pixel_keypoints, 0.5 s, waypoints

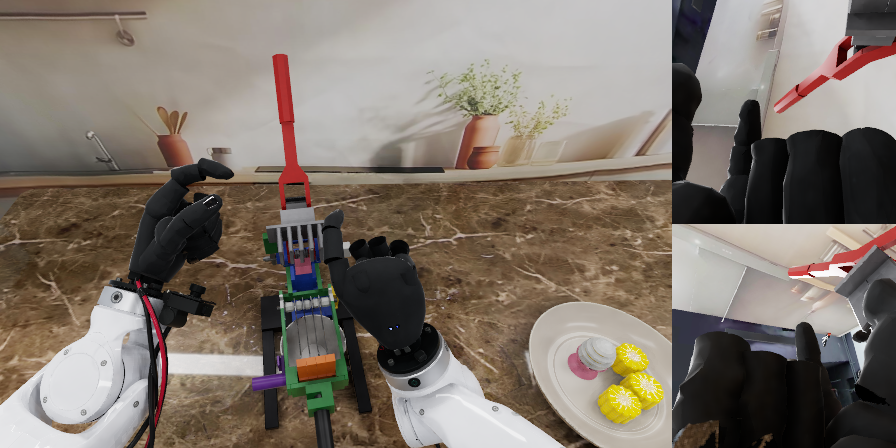R 10 14 476, -65 -51 56, -1 75 67, 45, tips -6 -118 204, 8 -174 197, -25 -133 94, -8 -135 88, 8 -125 80. L -127 -37 432, 67 -55 -50, 0 -67 74, 35, tips -14 126 201, -2 168 193, -23 131 94, -13 128 84, 4 124 76. Camera 625, 0 -69 -73

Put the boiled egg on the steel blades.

R595621480518496479516558487t501499500i500501500l500500500 L338534500392427503380476496t501500500i500500500
